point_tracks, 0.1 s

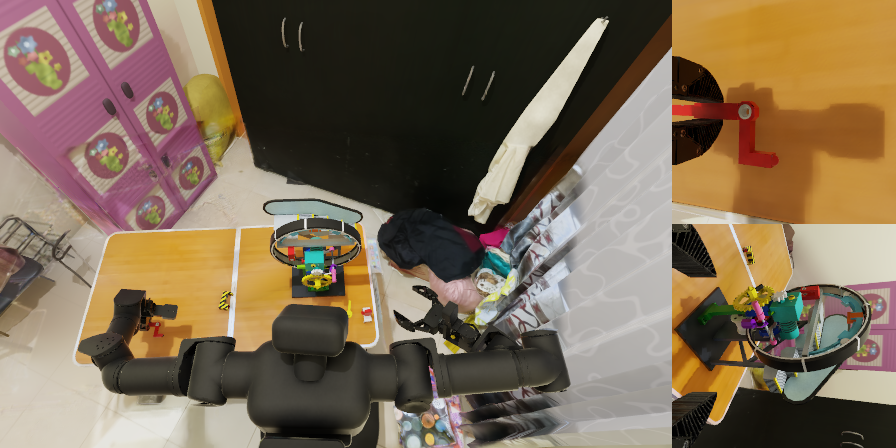R 219 251 1251, -74 -41 54, 65 -64 41, 105. L -750 395 1460, -27 50 82, 2 86 -51, 16. Camera 1521, 2 -52 -85
0: (431.8, 317.2, 1.186)
1: (389.8, 311.6, 1.225)
2: (411.1, 284.9, 1.276)
10: (141.8, 314.9, 1.362)
11: (145.5, 328.5, 1.451)
12: (147.7, 319.4, 1.469)

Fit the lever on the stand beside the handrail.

0: (431.8, 317.2, 1.186)
1: (389.9, 311.6, 1.225)
2: (411.1, 284.9, 1.276)
10: (140.3, 313.3, 1.340)
11: (144.5, 325.3, 1.433)
12: (145.8, 320.2, 1.443)
